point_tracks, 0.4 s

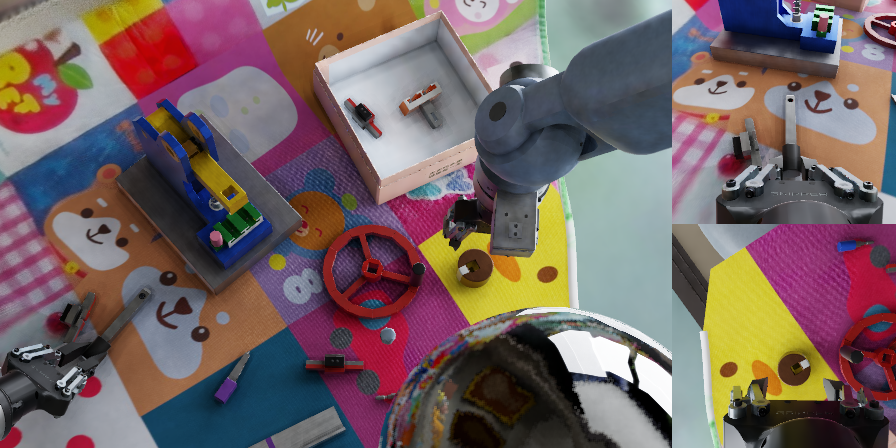R 176 31 1107, 0 38 93, -99 -10 4, 61. L -295 156 1127, 40 -22 89, 81 54 -23, 20. Camera 1113, 0 -39 -92
0: (498.9, 210.4, 0.996)
1: (516.5, 253.1, 1.106)
2: (449.0, 246.1, 1.109)
10: (26.0, 388.9, 1.021)
11: (106.9, 361.0, 1.123)
12: (82.5, 342.3, 1.132)

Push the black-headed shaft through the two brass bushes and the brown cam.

0: (498.8, 210.2, 0.996)
1: (516.9, 252.9, 1.106)
2: (448.5, 246.0, 1.109)
10: (21.8, 388.2, 1.010)
11: (97.7, 355.9, 1.114)
12: (85.4, 346.3, 1.119)
